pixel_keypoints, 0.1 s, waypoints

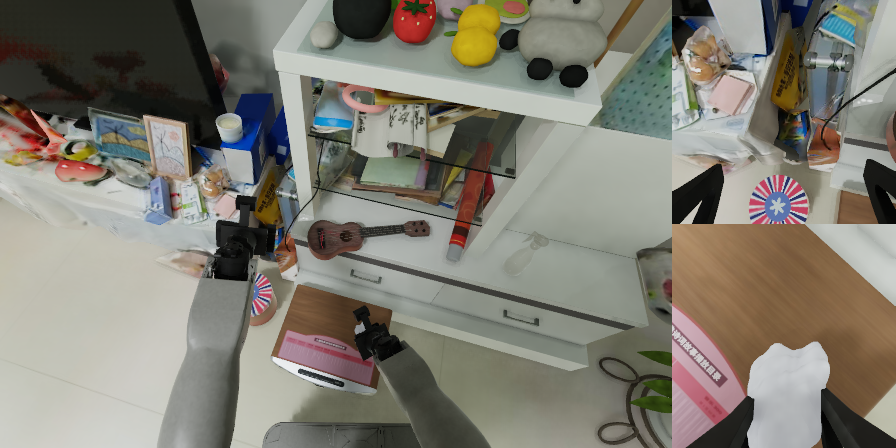R 88 345 1035, -24 9 97, 88 -39 26, 36. L -216 8 838, -7 -34 94, 99 11 12, 89. Base. Camera 1290, 0 -53 -85

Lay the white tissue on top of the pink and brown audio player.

R532686539514675537527665533 L406533500 B500500500
